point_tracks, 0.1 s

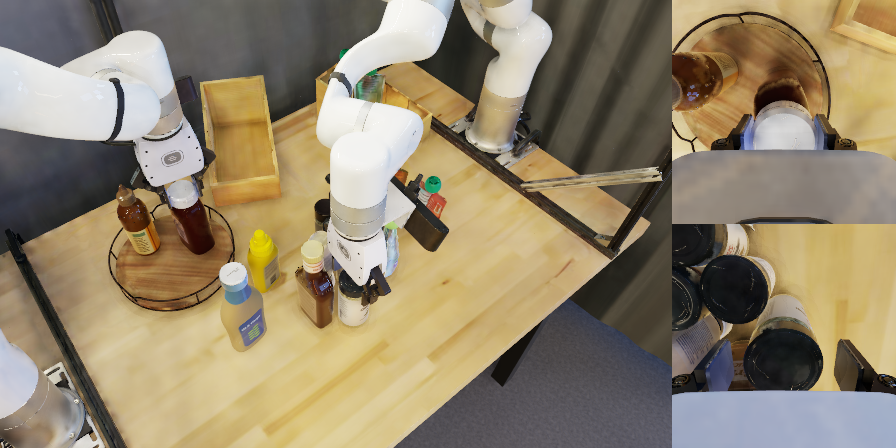R 32 99 915, 0 63 77, 57 64 -52, 77. L -275 -54 970, 0 63 78, 87 -38 31, 50. Camera 890, 0 -63 -78
0: (357.0, 239.0, 0.822)
1: (338.4, 263.0, 0.940)
2: (372.0, 302.9, 0.890)
10: (166.3, 144.4, 0.877)
11: (201.0, 187.0, 0.981)
12: (163.5, 201.2, 0.960)

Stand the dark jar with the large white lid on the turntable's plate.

0: (357.2, 239.1, 0.822)
1: (344.6, 270.2, 0.931)
2: (364.7, 294.7, 0.900)
10: (166.7, 144.2, 0.877)
11: (205.3, 185.3, 0.983)
12: (159.9, 202.5, 0.957)
